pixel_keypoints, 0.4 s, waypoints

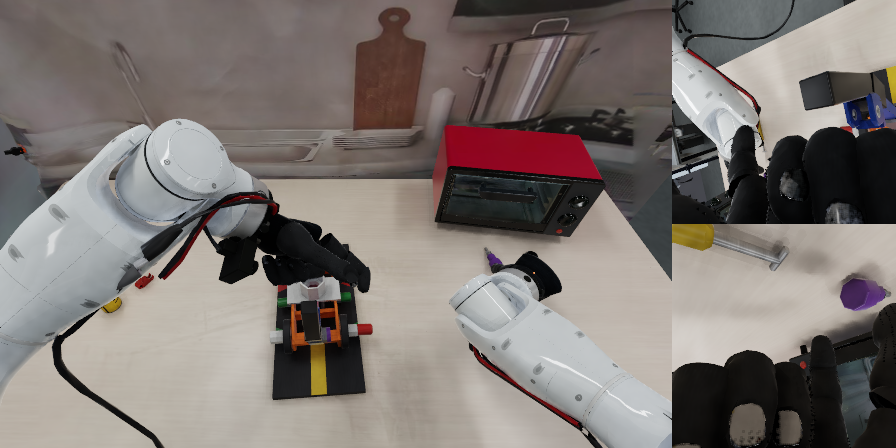R 374 99 778, -14 -12 98, -99 6 -13, 35, tips -11 -131 195, -3 -180 191, -4 -127 90, 6 -125 86, 10 -127 69. L 11 85 447, 66 66 -36, 26 25 93, 60, tips -47 121 192, -38 192 188, -11 134 94, -1 132 79, 10 126 67. Camera 699, -2 -68 -73

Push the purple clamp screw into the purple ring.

R690582582673561569648564574t500500500i500500500m500500500l500500500 L451507499516605504501598494t501499500i500500500m500500500
